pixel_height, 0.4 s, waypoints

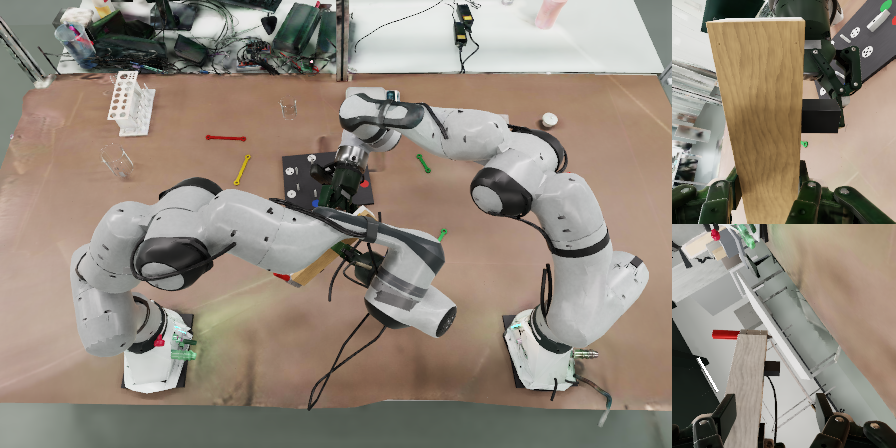R -14 1068 525, -27 20 -94, 54 84 2, 70. L -3 1008 456, -59 47 66, 59 81 -5, 45. Camera 1286, 0 89 45, 100 0 0

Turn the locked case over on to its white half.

R347227193537512476493 L321253263500461476460
